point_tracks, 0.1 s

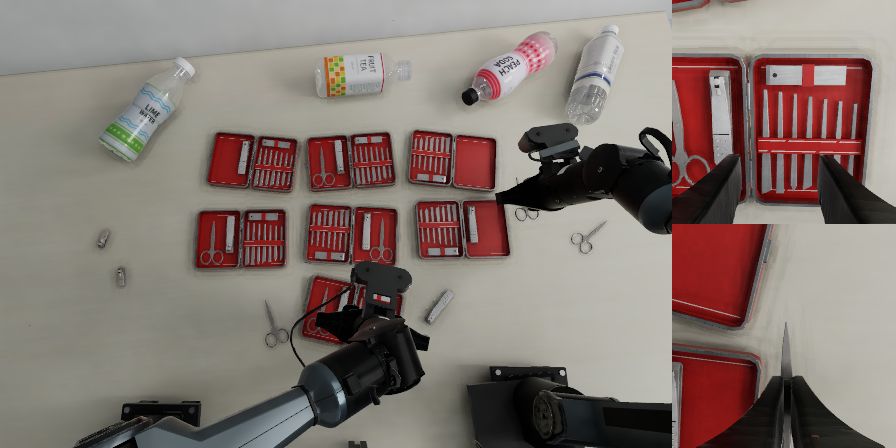R 336 -49 677, -3 6 100, 99 -14 4, 5. L 51 159 619, -1 10 99, 98 22 -2, 42. Camera 702, -1 -24 -97
0: (568.6, 185.5, 0.557)
1: (518.7, 197.6, 0.676)
2: (532.4, 195.6, 0.677)
10: (375.7, 336.4, 0.500)
11: (386.2, 326.4, 0.619)
12: (349.1, 317.9, 0.620)

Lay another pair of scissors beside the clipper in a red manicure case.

0: (564.9, 196.0, 0.546)
1: (517.2, 205.3, 0.665)
2: (528.5, 204.1, 0.666)
10: (347.2, 339.4, 0.497)
11: (363.6, 324.7, 0.616)
12: (325.9, 321.8, 0.617)
